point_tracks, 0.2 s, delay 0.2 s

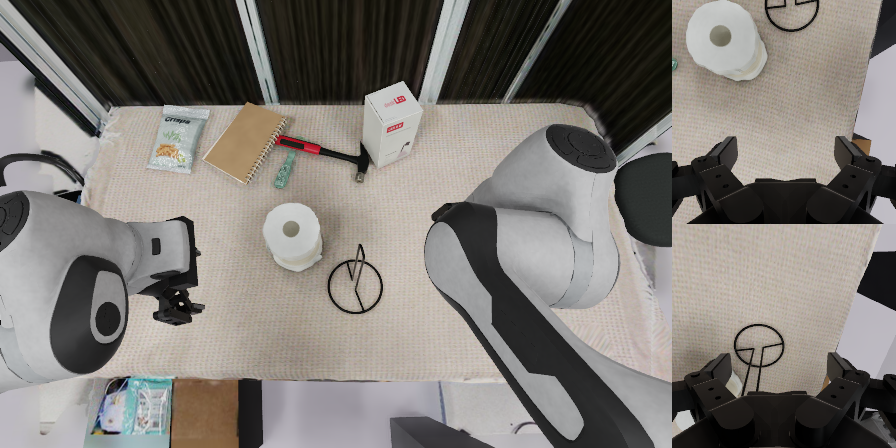R 175 69 660, -17 44 88, 17 90 -41, 85. L -233 94 650, 21 29 94, 19 93 -33, 85. Camera 901, -2 -37 -93
0: (474.6, 235.7, 0.554)
1: (431.5, 236.5, 0.682)
2: (449.0, 294.9, 0.639)
10: (148.7, 267.4, 0.538)
11: (198.2, 312.2, 0.633)
12: (193.8, 250.7, 0.667)

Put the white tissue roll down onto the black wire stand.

0: (445.0, 209.1, 0.605)
1: (400.6, 218.2, 0.726)
2: (420.7, 270.2, 0.682)
10: (163.9, 263.9, 0.577)
11: (218.6, 301.6, 0.671)
12: (208.6, 244.8, 0.704)
